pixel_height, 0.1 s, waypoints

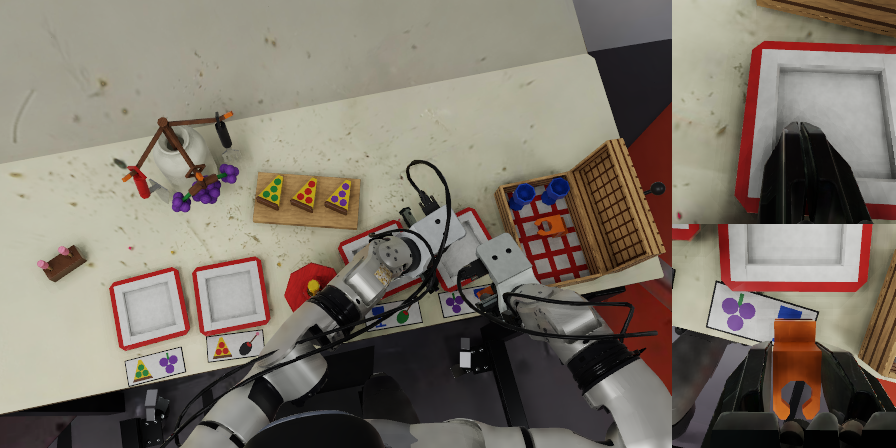R 224 884 158, -12 96 27, 90 -1 44, 26. L 166 919 248, 66 65 36, 48 0 -88, 0. Camera 935, 0 96 29, 100 0 0

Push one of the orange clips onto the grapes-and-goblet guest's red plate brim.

R489295040501499500490 L444242013499499501500
